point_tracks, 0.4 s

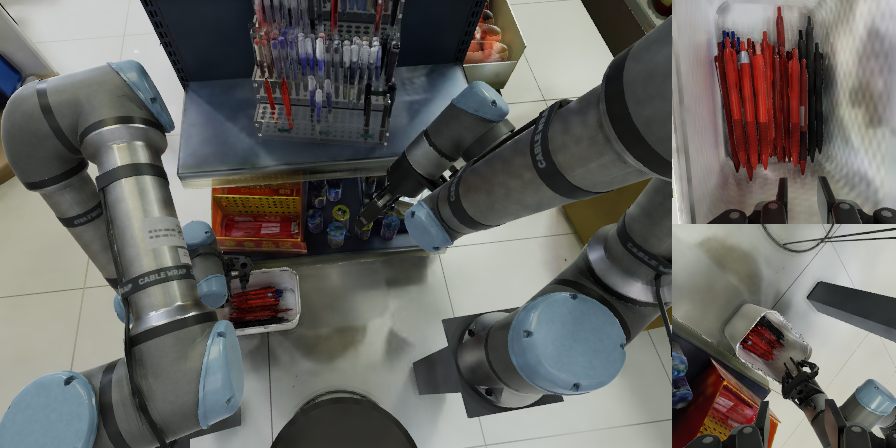R 58 -9 770, -54 57 62, -47 40 -78, 43. L -309 217 1099, 2 62 78, 9 78 -62, 24. Camera 1250, 0 -42 -91
0: (403.7, 181.4, 0.695)
1: (371.0, 213.4, 0.794)
2: (358.0, 225.7, 0.745)
10: (217.6, 278.0, 1.005)
11: (227.7, 306.5, 1.085)
12: (229.0, 292.8, 1.112)

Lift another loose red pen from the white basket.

0: (468.5, 130.2, 0.644)
1: (416.1, 166.9, 0.735)
2: (402.8, 167.4, 0.682)
10: (221.1, 279.9, 1.024)
11: (230.8, 307.8, 1.104)
12: (232.0, 294.1, 1.132)
